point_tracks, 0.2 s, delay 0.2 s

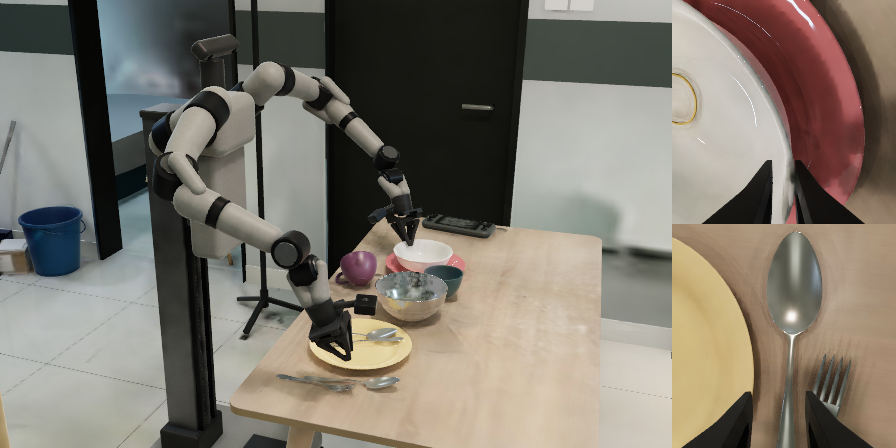R 22 259 1520, 45 81 38, -15 48 -86, 27. L 207 52 2141, 18 98 0, -46 9 88, 11. Camera 840, 0 -94 -34
0: (319.6, 306.2, 1.475)
1: (348.3, 344.6, 1.540)
2: (345.3, 359.1, 1.499)
10: (400.9, 200.8, 2.141)
11: (405.7, 242.5, 2.155)
12: (411.7, 241.7, 2.127)

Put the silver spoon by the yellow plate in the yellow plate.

0: (319.6, 306.2, 1.475)
1: (348.4, 344.5, 1.540)
2: (345.3, 359.1, 1.499)
10: (401.6, 201.4, 2.140)
11: (404.3, 243.3, 2.165)
12: (414.9, 242.1, 2.116)
